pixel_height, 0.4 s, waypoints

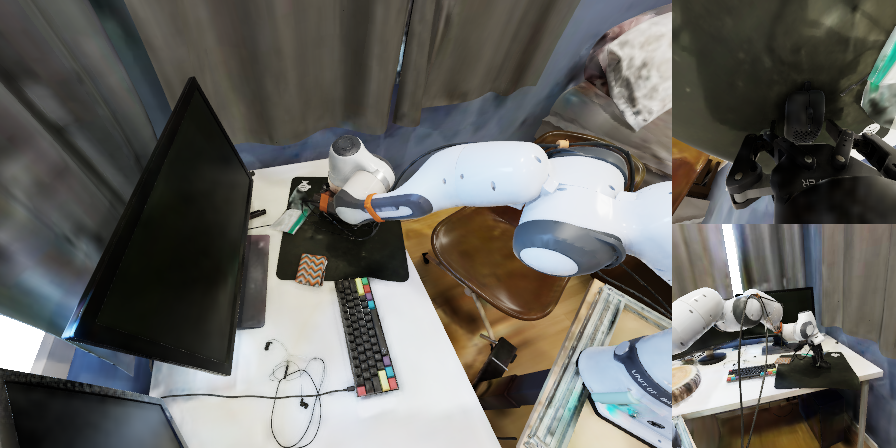R 20 728 626, -1 97 25, -91 -12 39, 83. Camera 746, 0 79 61, 100 0 0

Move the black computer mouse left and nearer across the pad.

R341207020502499501461
